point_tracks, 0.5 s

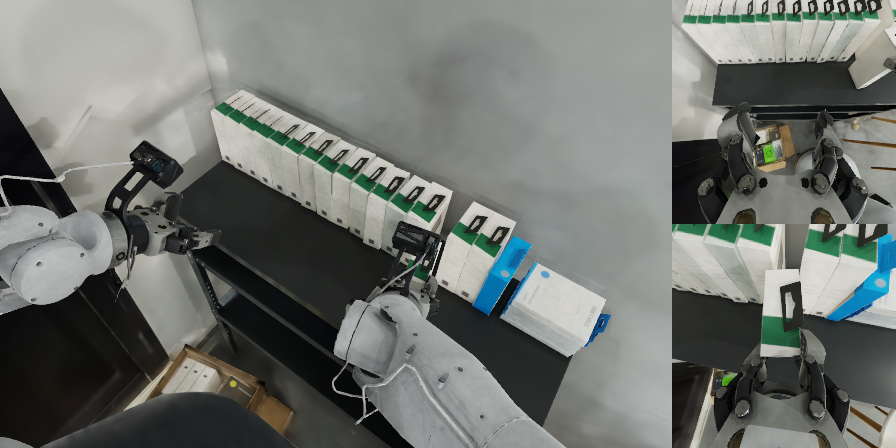R 138 105 785, 34 -19 92, 91 33 -26, 35. L -223 -3 718, 49 -16 86, 80 47 -37, 80. Camera 812, 0 -62 -78
0: (401.0, 309.0, 0.674)
1: (400.1, 278.3, 0.792)
2: (430.1, 289.8, 0.777)
10: (130.9, 235.6, 0.615)
11: (218.9, 237.0, 0.699)
12: (176.1, 208.0, 0.737)

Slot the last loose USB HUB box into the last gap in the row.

0: (410.1, 287.2, 0.678)
1: (411.0, 266.1, 0.797)
2: (434.7, 275.8, 0.784)
10: (131.0, 235.7, 0.615)
11: (219.0, 237.1, 0.699)
12: (176.1, 208.0, 0.737)
